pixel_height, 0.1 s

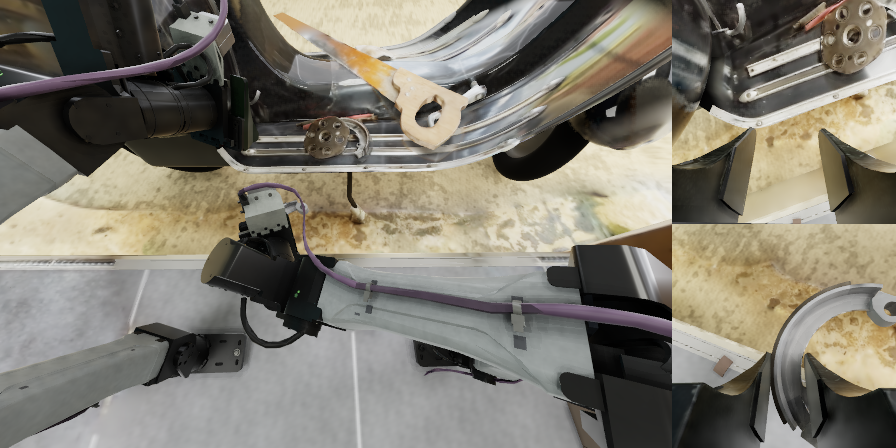R -130 437 165, -36 50 79, 93 11 36, 30. L -175 298 328, 26 57 78, 94 4 -34, 58. Camera 549, 2 91 41, 100 -2 0

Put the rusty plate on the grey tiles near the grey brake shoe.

R278249109502501503470 L256121243507503498499
